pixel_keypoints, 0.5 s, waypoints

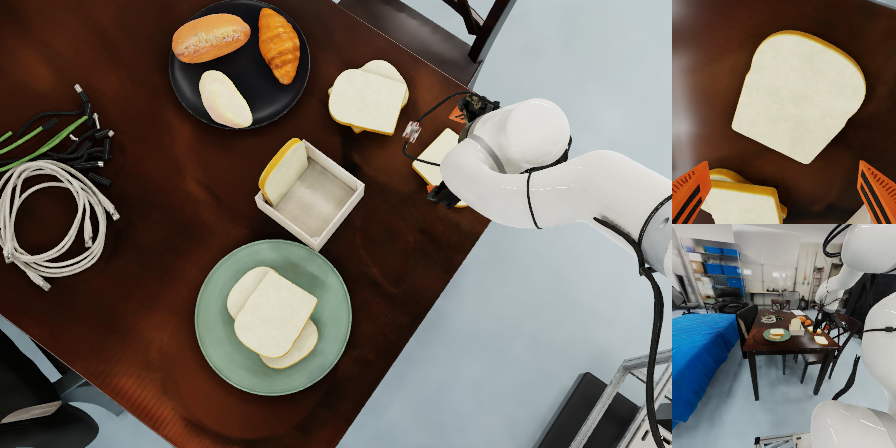R 182 -117 1432, -17 -1 99, -31 95 -4, 120. Camera 1429, 0 -25 -97

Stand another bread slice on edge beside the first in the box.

R647391514658376519602463505
